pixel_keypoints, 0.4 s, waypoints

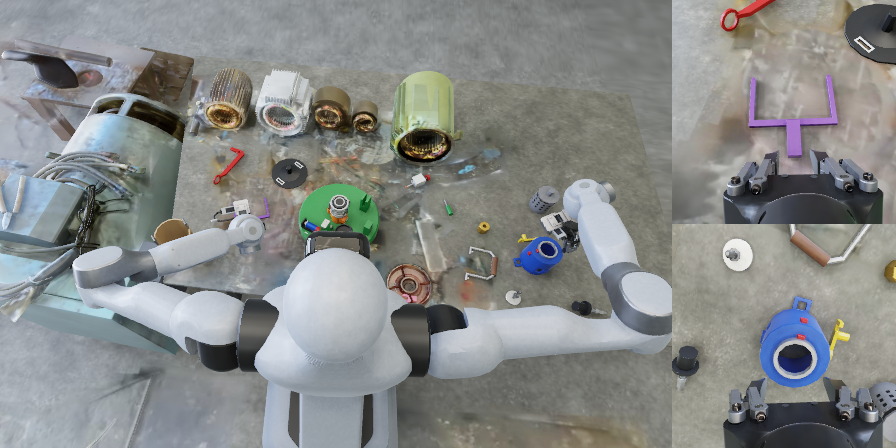R 679 56 1261, 23 38 90, -34 -83 44, 65. L -284 12 1398, -13 -3 99, 97 -21 12, 35. Camera 1291, 1 -46 -89

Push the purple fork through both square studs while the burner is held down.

R730506500728547498710508502 L415504510426499510407505509
